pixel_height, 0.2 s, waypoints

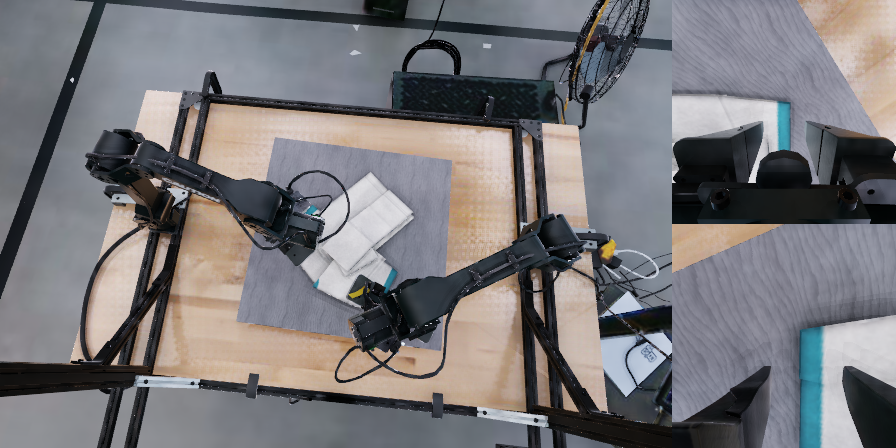R 111 898 120, -14 98 17, -87 -20 46, 36. L -105 898 287, 7 98 20, -68 -10 73, 37. Camera 1022, 1 95 32, 100 -1 0

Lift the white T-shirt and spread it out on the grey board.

R383306120500500500499 L284231120500500500499
